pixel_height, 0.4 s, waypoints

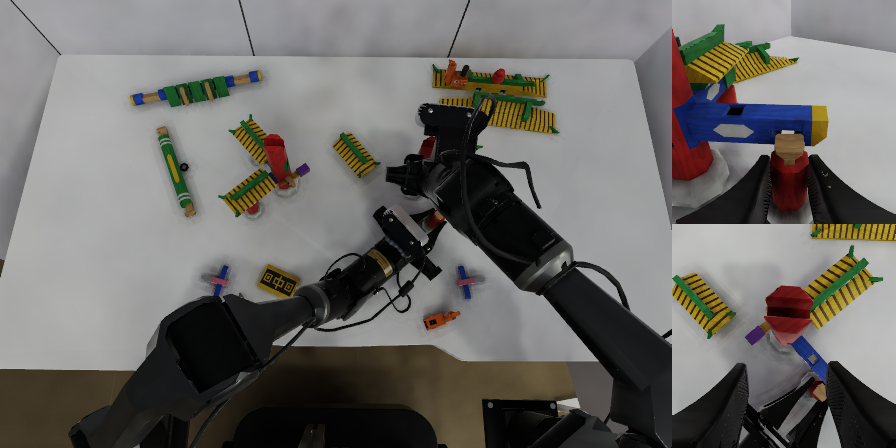R 142 579 256, 4 87 50, 99 1 -10, 47. L 172 708 223, 74 25 62, 64 1 -77, 22. Camera 750, 0 96 29, 100 0 0

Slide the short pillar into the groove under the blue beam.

R432172172500500500501 L435219045500500500478
